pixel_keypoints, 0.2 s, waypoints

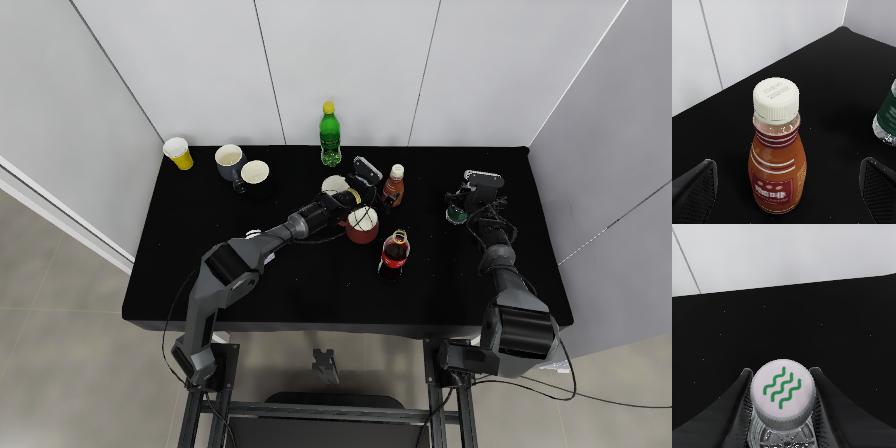R 352 -92 963, 13 -51 85, 99 13 -7, 29. L 127 -100 982, 67 -31 68, 67 64 -37, 80. Camera 977, -2 -47 -88

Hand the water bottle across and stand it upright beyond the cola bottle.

R643481499630449499638450501 L518461514557459517532428512
